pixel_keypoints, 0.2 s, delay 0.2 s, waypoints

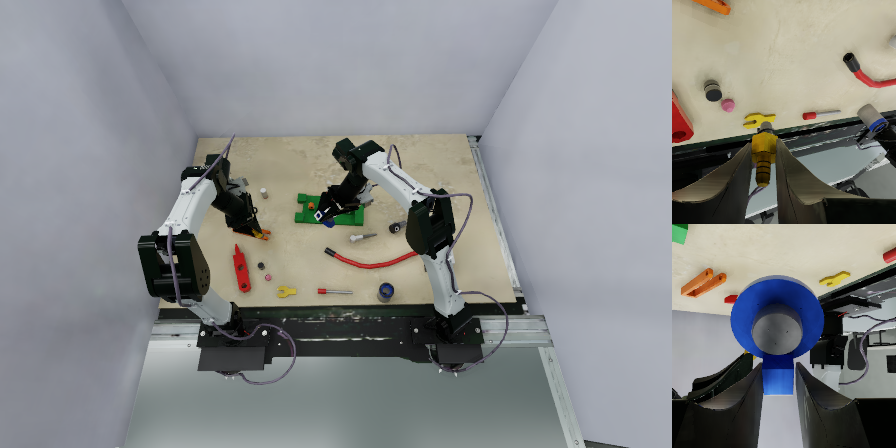R -41 -25 936, -49 64 59, 51 76 -41, 22. L -233 21 927, 38 39 84, 89 -40 -22, 18. Camera 966, -1 -48 -88

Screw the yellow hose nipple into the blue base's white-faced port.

R506444499484482497489493503 L405482458440495463435504459
